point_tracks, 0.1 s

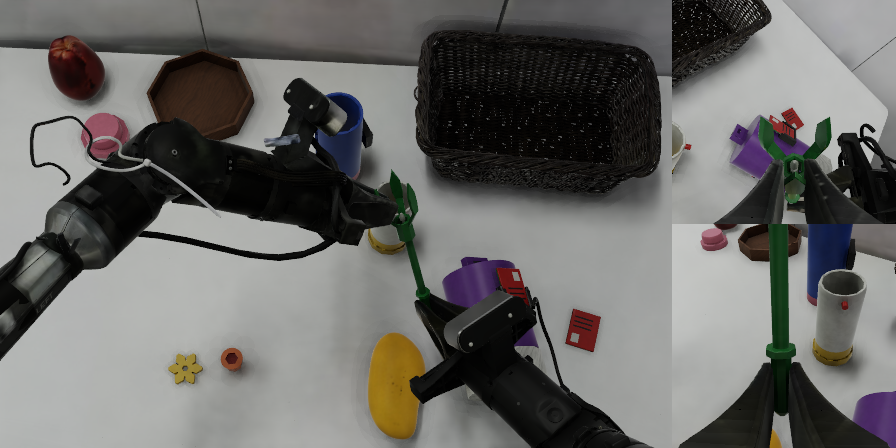R 96 87 841, -54 -50 67, 82 -50 28, 9. L 40 -16 753, 83 13 55, 44 46 -77, 9. Camera 951, 0 -41 -91
0: (509.4, 382.5, 0.760)
1: (418.3, 316.4, 0.837)
2: (440.5, 301.3, 0.845)
10: (265.9, 186.3, 0.688)
11: (387.3, 213.7, 0.742)
12: (371.9, 199.6, 0.765)

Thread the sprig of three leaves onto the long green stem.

0: (509.2, 382.5, 0.760)
1: (421.7, 314.0, 0.838)
2: (436.9, 303.6, 0.844)
10: (276.8, 210.8, 0.705)
11: (393.1, 234.4, 0.761)
12: (381.1, 222.6, 0.779)
